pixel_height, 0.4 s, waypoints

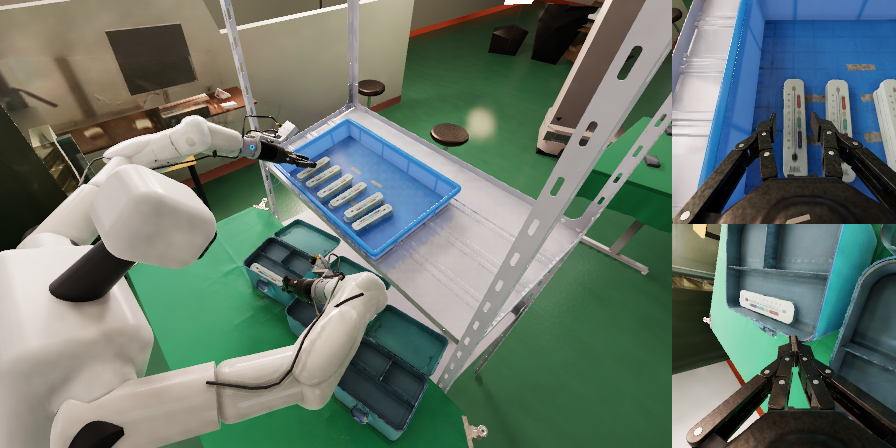R -163 905 585, -52 71 48, 69 68 -25, 0. L -96 717 1004, 63 58 52, 65 -2 -76, 44. Camera 1047, 0 72 69, 100 0 0

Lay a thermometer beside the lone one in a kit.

R285289142500500500500 L312165313500503500501
